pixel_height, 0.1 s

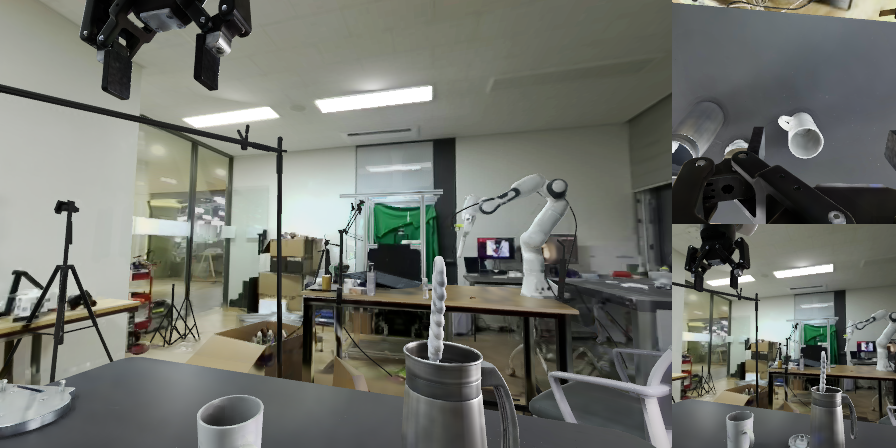R -150 -130 253, -3 100 0, -97 -3 25, 88. Camera 344, 0 -8 100, 100 -1 0

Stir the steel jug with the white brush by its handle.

R207104464504496498500
